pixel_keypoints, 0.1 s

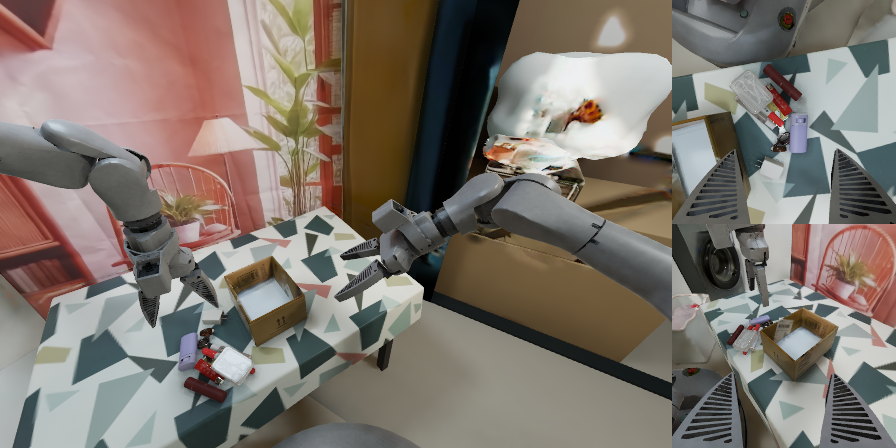R 15 119 626, -77 48 42, 11 -56 82, 118. L -342 200 617, 0 83 55, -92 22 -34, 119. Base. Head 0 33. Camera 658, 0 -83 -56

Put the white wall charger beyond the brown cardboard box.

R550542500504611500509547500 L333573500316646500383617500 B509504493
